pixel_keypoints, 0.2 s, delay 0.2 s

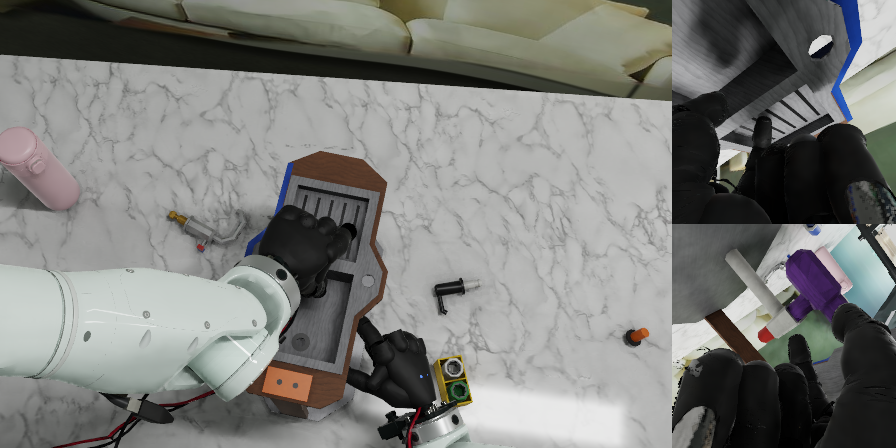R 8 167 983, -98 -20 8, -21 93 -30, 37, tips 9 -125 191, 9 -169 188, -10 -138 116, 10 -132 107, 20 -121 92. L -20 47 913, 34 39 86, 21 -92 33, 35, tips -7 132 193, -3 177 198, -10 135 108, 3 134 100, 19 124 93. Camera 1122, 0 -34 -94

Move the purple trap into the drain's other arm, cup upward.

R590706500510647500501712499t500500500i500500500 L447502504486544497483566510t510510495i508488495
